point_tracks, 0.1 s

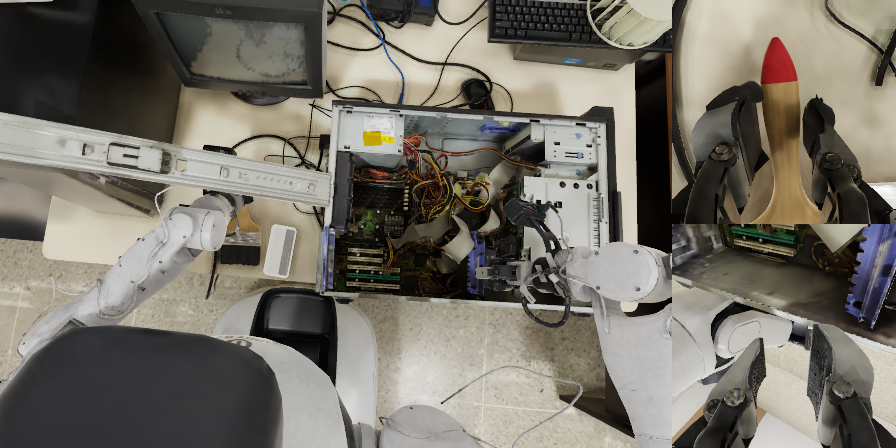R 277 92 747, -51 9 86, 86 11 50, 27. L -228 -93 986, 16 -42 89, 98 12 -12, 24. Camera 1025, 1 -13 -99
0: (547.0, 274.7, 0.644)
1: (476.4, 272.8, 0.736)
2: (493.7, 274.1, 0.759)
10: (222.4, 204.4, 0.879)
11: (251.5, 186.9, 0.983)
12: (234.2, 184.9, 0.989)

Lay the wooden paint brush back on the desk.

0: (546.8, 274.7, 0.644)
1: (476.5, 272.9, 0.736)
2: (493.4, 274.2, 0.759)
10: (222.7, 203.2, 0.882)
11: (246.9, 185.5, 0.988)
12: (239.2, 184.6, 0.991)
